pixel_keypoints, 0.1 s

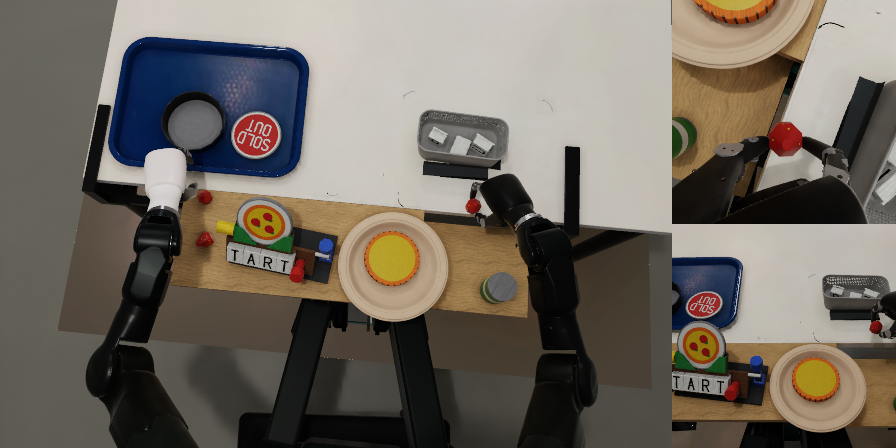R 282 -35 1205, -25 19 95, -25 -96 12, 27, tips 0 99 183, 1 141 180, -8 100 123, -30 101 120, -51 110 120. L -290 -99 1211, 28 -5 96, -19 -98 0, 39, tips 12 105 185, 12 158 185, 14 106 127, 37 110 123, 59 116 121. Camera 1233, 0 -22 -98

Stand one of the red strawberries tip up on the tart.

R655463497629499497622472496t500500500r500500500 L326437509360417507367464504t500500500i500499500r500500500
